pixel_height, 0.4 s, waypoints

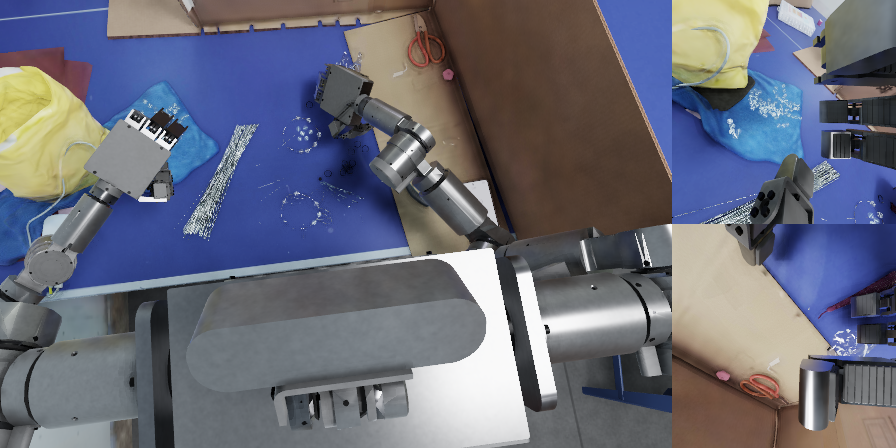R 50 864 441, 50 84 19, 42 -5 -91, 102, tips -61 -37 151, -88 -147 147, -69 -176 144, -5 -90 64. L -348 742 276, -16 97 19, 13 -17 98, 22, tips -57 92 119, -57 117 115, -34 140 123, -11 105 32. Camera 910, 0 99 17, 100 0 0

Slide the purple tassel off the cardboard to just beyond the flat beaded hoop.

R347101047500506500503t501499500i500500500m501501500r500500499 L164152169499499500502t500500499i500499499m500499499r500500501
